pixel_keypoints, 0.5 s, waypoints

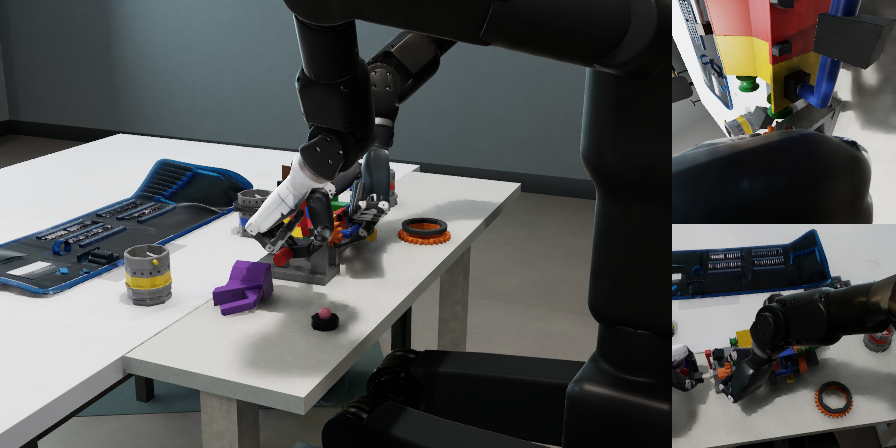R -13 7 1275, -78 63 6, 63 78 1, 44, tips -33 82 169, -36 145 179, -33 94 115, -52 95 113, -70 99 108. L -41 36 1210, 32 75 58, -88 1 47, 16, tips 4 93 163, 5 135 175, 14 99 111, 32 102 111, 50 107 111. Camera 466, 0 -95 -30

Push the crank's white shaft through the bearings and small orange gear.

R556432499488501500496517500t500500500i500499500 L430441503465541494477538500t500500500i500500500
